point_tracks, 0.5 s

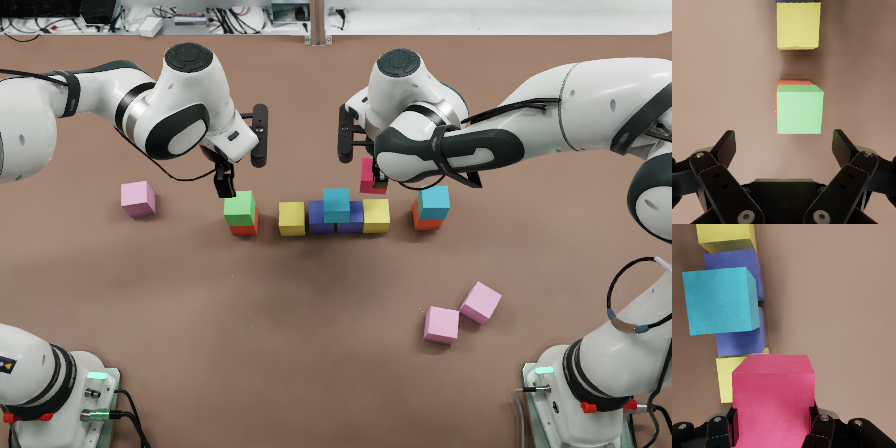R 93 -112 1103, -2 42 91, 4 -91 42, 53. L -219 -99 1041, -1 42 91, 2 91 -42, 88. Camera 1094, 1 -43 -90
0: (383.3, 143.7, 0.994)
1: (377.4, 188.5, 1.087)
2: (377.4, 160.3, 1.118)
10: (221.1, 145.2, 0.933)
11: (230.9, 200.0, 1.018)
12: (234.3, 155.8, 1.064)

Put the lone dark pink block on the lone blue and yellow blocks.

0: (369.7, 174.6, 1.014)
1: (366.5, 208.4, 1.116)
2: (365.7, 195.6, 1.130)
10: (148.0, 148.1, 0.920)
11: (164.0, 203.5, 1.006)
12: (170.1, 158.6, 1.052)
